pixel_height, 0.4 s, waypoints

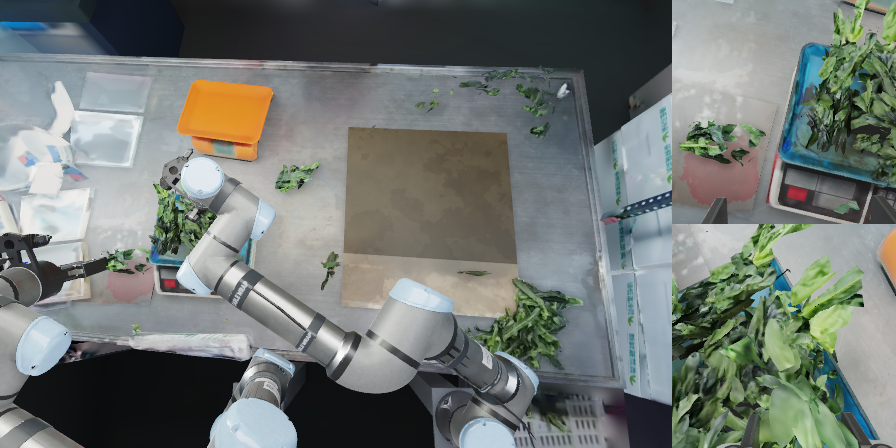R -396 861 290, -37 92 15, 50 6 86, 53. L -615 752 107, -6 93 37, 99 0 16, 87. Camera 1137, -5 97 25, 100 5 0

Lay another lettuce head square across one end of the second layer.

R167233305510455509501 L088265386501500500501
